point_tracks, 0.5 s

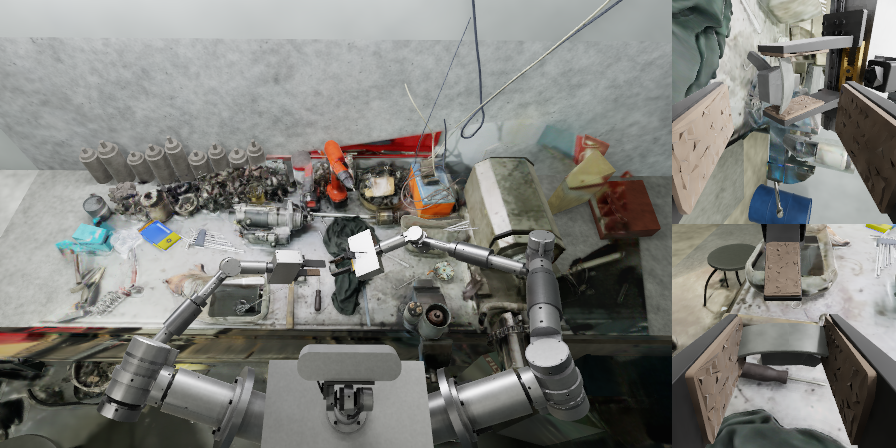R -5 149 1337, -86 40 31, -18 -82 55, 37. L -57 148 1317, 93 5 37, 34 -56 -75, 50. Camera 1373, 0 -56 -83
0: (365.8, 254.8, 1.300)
1: (336.0, 275.4, 1.322)
2: (333.1, 260.7, 1.353)
10: (283.9, 267.8, 1.272)
11: (322.1, 263.2, 1.290)
12: (315.8, 273.1, 1.343)

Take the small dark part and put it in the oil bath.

0: (365.8, 254.8, 1.300)
1: (335.0, 270.5, 1.332)
2: (334.0, 265.3, 1.343)
10: (296.2, 267.4, 1.289)
11: (333.6, 263.0, 1.309)
12: (327.0, 272.5, 1.360)
